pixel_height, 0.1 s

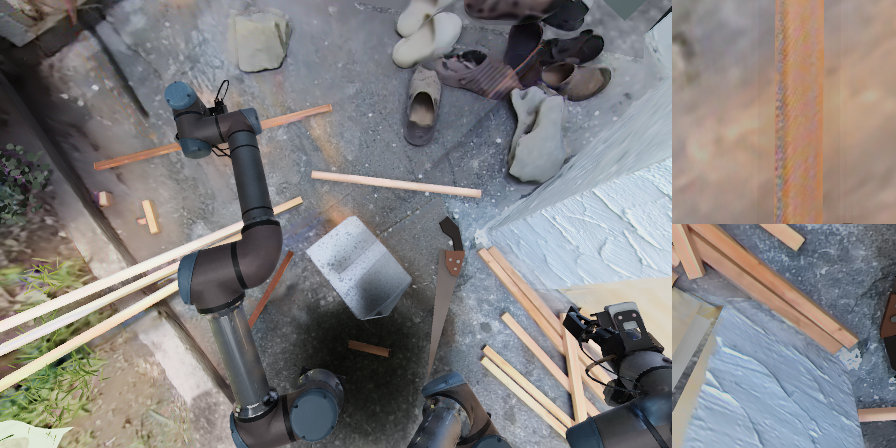R 522 802 -25, 15 87 47, -97 4 24, 87. L -416 1225 552, -2 100 6, 25 6 -97, 34. Camera 1242, 0 98 20, 100 0 0

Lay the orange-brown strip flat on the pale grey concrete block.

L215137017500500500466
